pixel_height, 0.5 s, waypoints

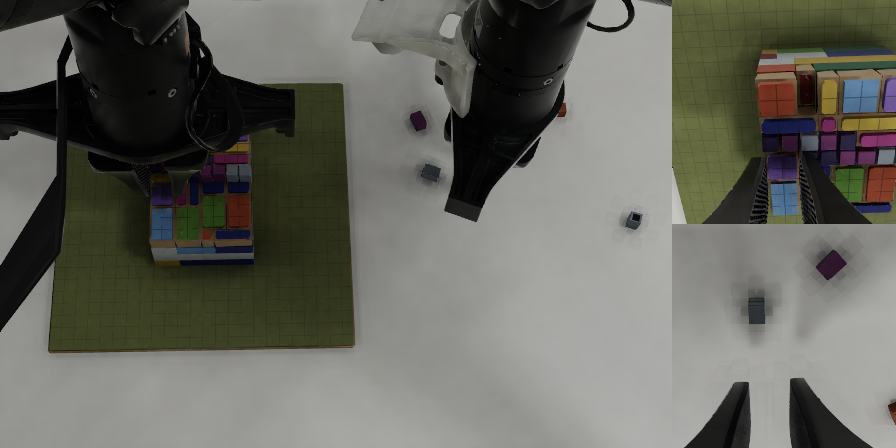R 123 632 339, 0 100 -1, 36 1 93, 17. L -82 615 310, 0 100 -2, 100 0 4, 14. Camera 680, 4 91 41, 100 -4 0

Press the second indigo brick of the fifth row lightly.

R483149048501500499499 L158162079500500501499
